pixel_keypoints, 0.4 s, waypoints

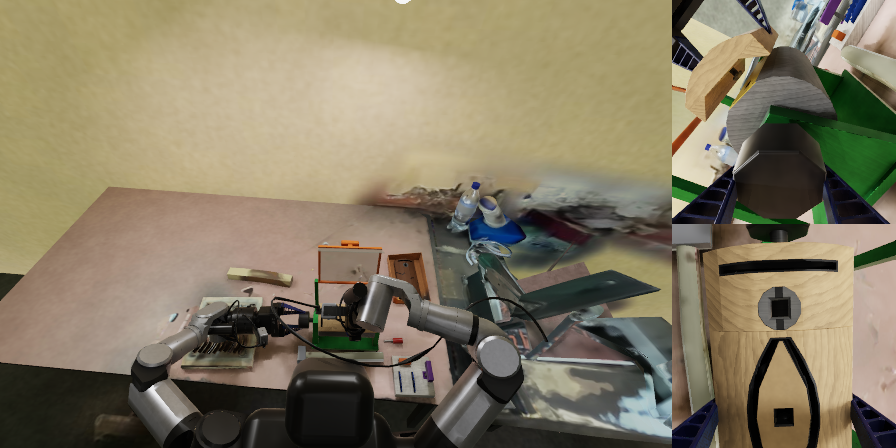R 37 296 977, -27 41 87, 3 -90 43, 84. L -112 323 1040, 100 2 0, -2 95 33, 54. Camera 1077, 3 -70 -71

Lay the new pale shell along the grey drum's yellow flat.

R525631506512662508512620502 L432642500467652496467634504
